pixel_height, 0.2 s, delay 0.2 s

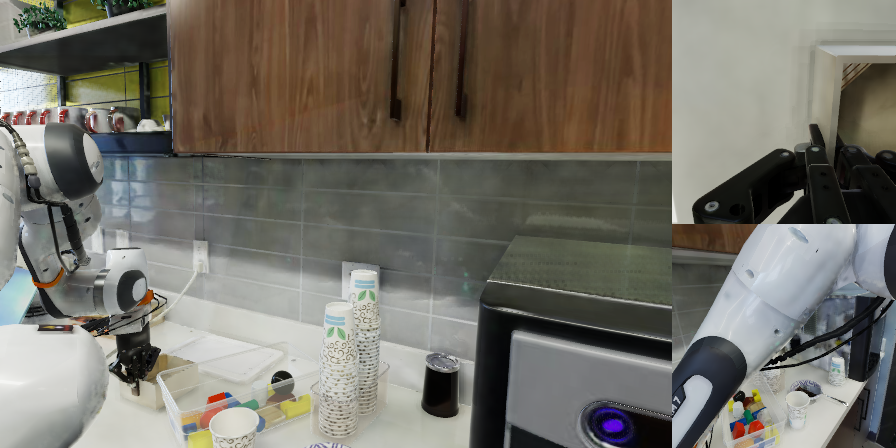R -467 522 915, 2 100 2, 46 -2 89, 7. Camera 561, 0 12 99, 100 -2 0

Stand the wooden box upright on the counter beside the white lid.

R137381057499503501544
